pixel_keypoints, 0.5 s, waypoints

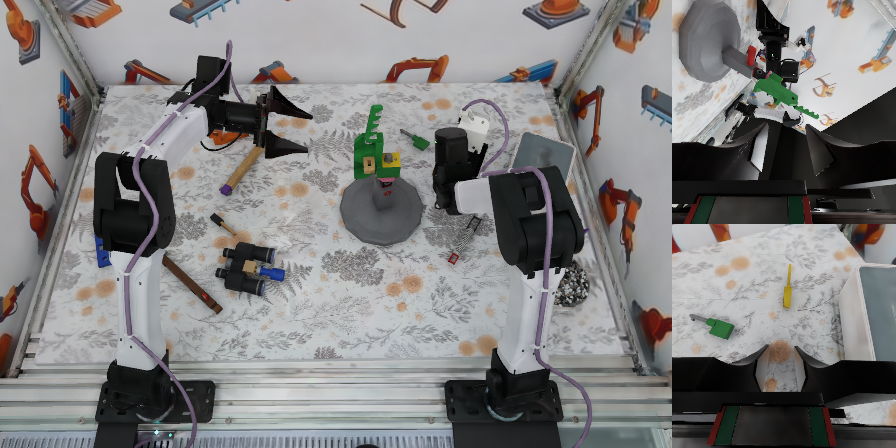R 277 -134 1143, 37 -47 80, 92 33 -23, 40. L -62 -171 948, 98 9 19, 17 -87 -47, 59. Camera 948, 1 -50 -87

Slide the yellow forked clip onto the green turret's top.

R616425508619380498641392499 L402351500470331498464395501
